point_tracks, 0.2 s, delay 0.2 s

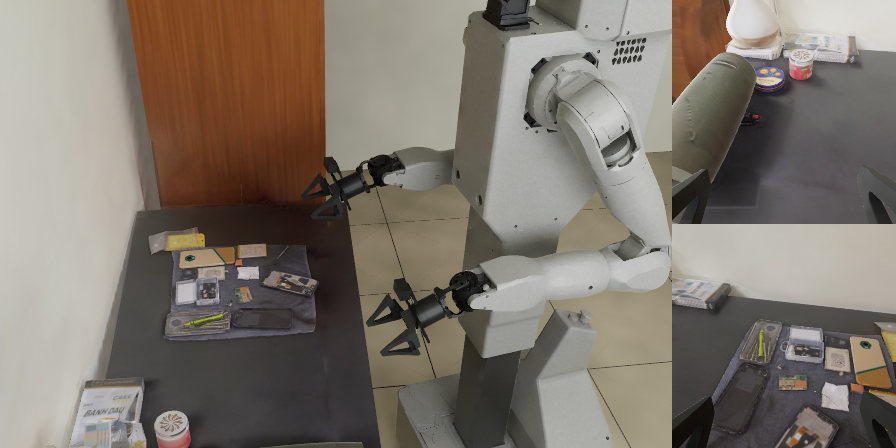R -66 -49 1899, -90 43 -6, -31 -55 78, 89. L 90 237 1533, -89 46 0, -27 -53 80, 89. Base. Camera 1306, 0 -83 -56
0: (352.1, 185.6, 1.906)
1: (316.8, 216.6, 1.857)
2: (304.9, 194.6, 1.942)
10: (429.5, 310.3, 1.533)
11: (370.8, 319.9, 1.577)
12: (387.3, 354.0, 1.489)
base: (0.000, 0.000, 0.000)

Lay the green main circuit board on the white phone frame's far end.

10: (429.5, 310.3, 1.533)
11: (370.7, 319.9, 1.577)
12: (387.3, 353.9, 1.489)
base: (0.019, 0.007, 0.015)
